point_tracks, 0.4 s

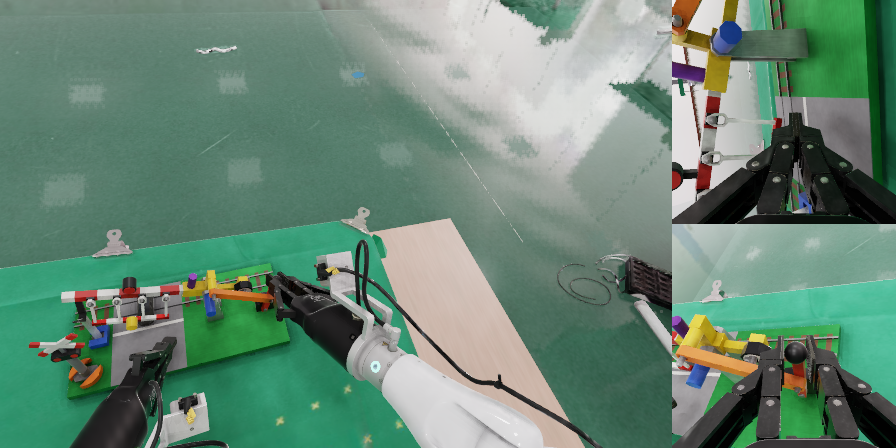R -105 98 703, -63 -31 71, 77 -8 64, 18. L -280 199 672, 0 -37 93, -5 93 37, 0. Camera 742, 9 -63 -77
0: (317.0, 312.3, 0.617)
1: (266.7, 282.1, 0.690)
2: (285.4, 278.5, 0.715)
10: (135.7, 398.6, 0.561)
11: (169.5, 348.0, 0.676)
12: (168.2, 338.2, 0.669)

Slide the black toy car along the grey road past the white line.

0: (336.5, 312.5, 0.640)
1: (289.3, 279.3, 0.716)
2: (302.2, 282.6, 0.738)
